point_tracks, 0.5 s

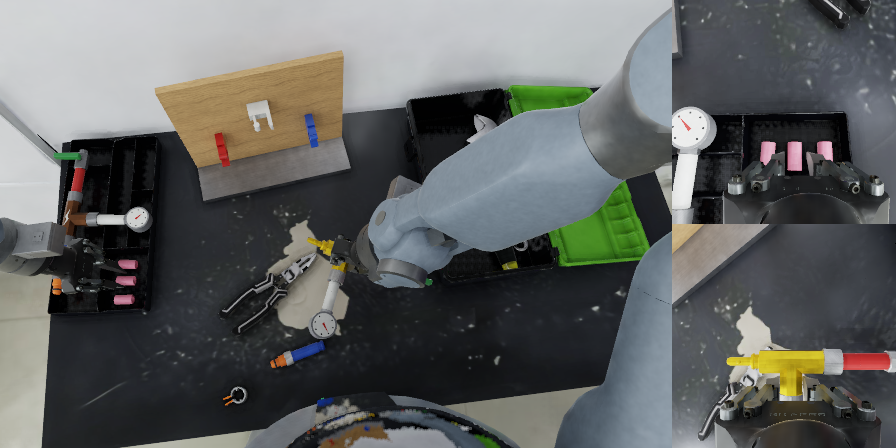R 9 70 876, -28 20 94, 91 37 20, 24. L -394 100 932, 34 30 89, 3 94 -33, 25. Camera 940, 0 -34 -94
0: (364.4, 254.6, 0.764)
1: (329.4, 260.0, 0.872)
2: (352.5, 269.0, 0.881)
10: (67.9, 263.3, 0.825)
11: (119.4, 290.8, 0.925)
12: (122.1, 266.8, 0.940)

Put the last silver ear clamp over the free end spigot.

0: (364.5, 254.8, 0.764)
1: (335.9, 262.7, 0.874)
2: (346.4, 266.8, 0.878)
10: (84.2, 278.4, 0.759)
11: (130.9, 308.6, 0.861)
12: (132.9, 282.5, 0.877)
